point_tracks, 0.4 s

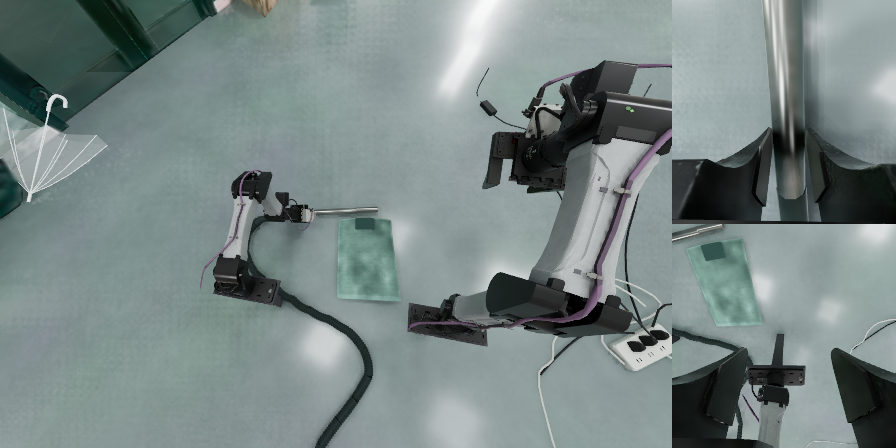R 379 -86 532, 15 0 99, 98 13 -15, 87. L -166 -55 1251, 61 -6 79, 1 100 7, 35. Camera 1105, -10 -44 -89
0: (547.5, 173.7, 0.413)
1: (482.5, 182.3, 0.540)
2: (535.4, 187.3, 0.524)
10: (285.8, 213.9, 1.157)
11: (304.0, 218.6, 1.253)
12: (303.8, 208.0, 1.249)

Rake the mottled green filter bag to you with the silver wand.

0: (547.5, 173.7, 0.413)
1: (482.5, 182.2, 0.540)
2: (535.5, 187.3, 0.524)
10: (288.1, 207.0, 1.156)
11: (306.0, 212.6, 1.248)
12: (305.8, 208.9, 1.252)
